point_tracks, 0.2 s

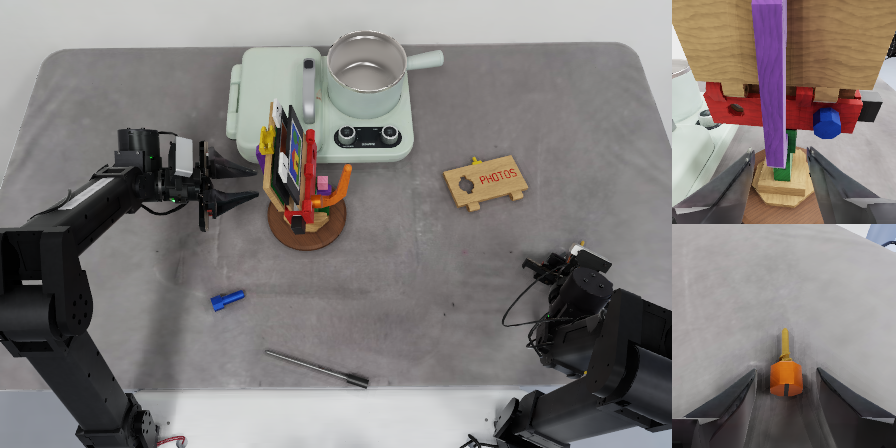R 447 74 914, 45 -46 77, 85 47 -22, 43. L -147 -69 836, 98 -3 21, 12 90 -43, 36. Camera 873, 0 -42 -91
0: (568.9, 300.4, 0.822)
1: (558.3, 255.3, 0.921)
2: (590.4, 271.6, 0.907)
10: (177.1, 184.6, 0.811)
11: (250.9, 198.0, 0.824)
12: (249.5, 169.9, 0.848)

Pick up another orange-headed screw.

0: (568.9, 300.6, 0.823)
1: (568.6, 260.6, 0.917)
2: (578.8, 265.8, 0.913)
10: (177.0, 184.5, 0.811)
11: (250.8, 197.9, 0.824)
12: (249.5, 169.9, 0.848)
